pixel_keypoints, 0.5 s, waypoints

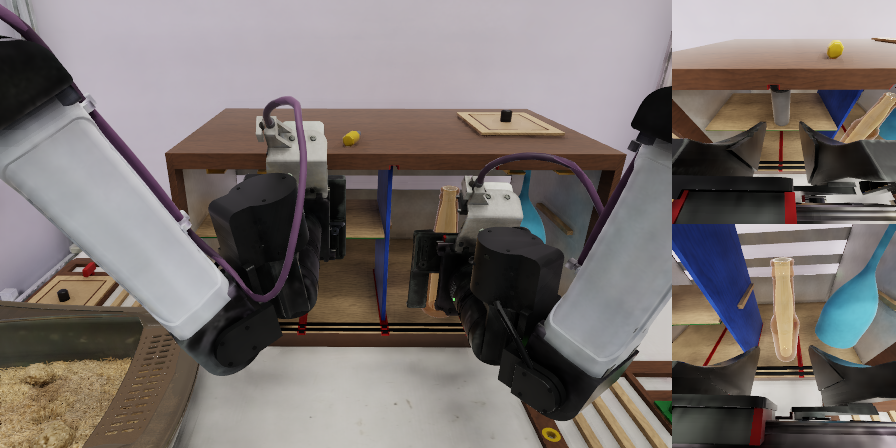R 155 61 614, 1 -41 91, 100 1 0, 80. L -44 -11 580, 1 -53 85, 100 1 0, 55. Camera 425, 0 -92 -40

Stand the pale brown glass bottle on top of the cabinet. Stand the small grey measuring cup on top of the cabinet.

R627612594571545580643544579 L459537585496463571438462570
